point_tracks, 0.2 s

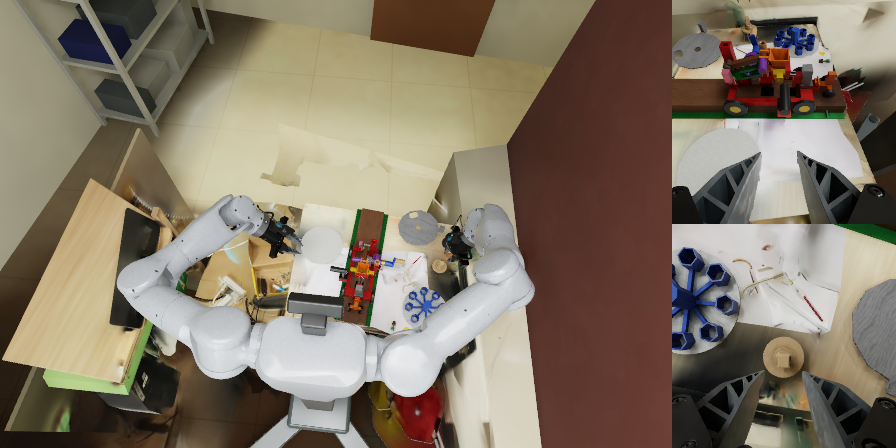R 386 113 1351, -24 47 85, -9 -88 46, 29. L -123 83 1277, 68 46 57, -19 86 -47, 28. Camera 1355, 2 -48 -88
0: (465.2, 241.5, 1.249)
1: (448.8, 263.1, 1.340)
2: (445.7, 250.0, 1.363)
10: (269.9, 232.8, 1.209)
11: (296.7, 255.7, 1.266)
12: (300.1, 242.7, 1.288)

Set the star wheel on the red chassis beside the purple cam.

0: (465.1, 242.3, 1.253)
1: (448.6, 263.7, 1.343)
2: (445.3, 250.5, 1.366)
10: (269.9, 232.9, 1.209)
11: (296.7, 255.9, 1.266)
12: (300.1, 242.7, 1.288)
